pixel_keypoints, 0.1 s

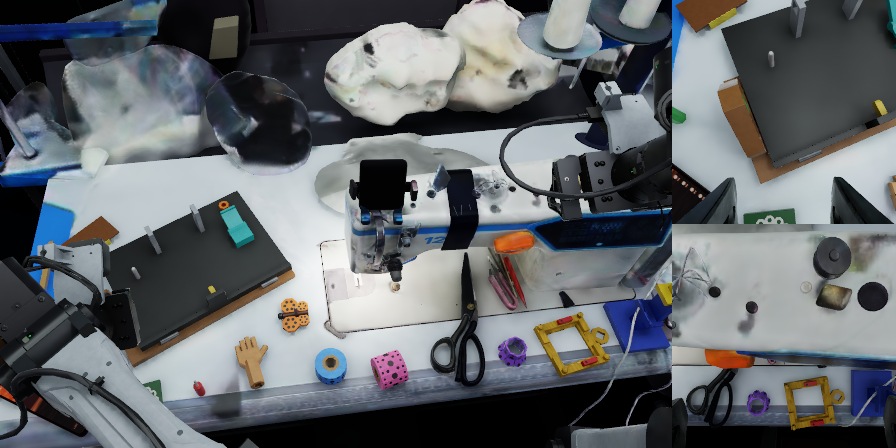R 312 -36 663, -6 15 99, 99 -12 8, 98. L -292 114 710, -11 -6 99, 98 -18 9, 46. Camera 820, 0 -58 -81

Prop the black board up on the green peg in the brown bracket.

L228693534284633526238645527
